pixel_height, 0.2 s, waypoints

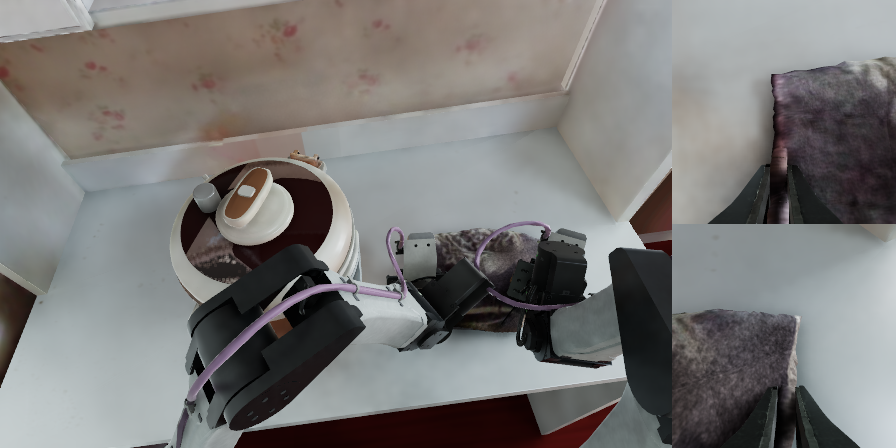R 314 666 355, 36 59 73, 90 -2 -43, 9. L 78 666 356, -4 63 77, 100 3 3, 9. Camera 691, -7 81 58, 100 9 0

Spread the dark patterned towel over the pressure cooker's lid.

R544260051504507514491 L415264055502498484491
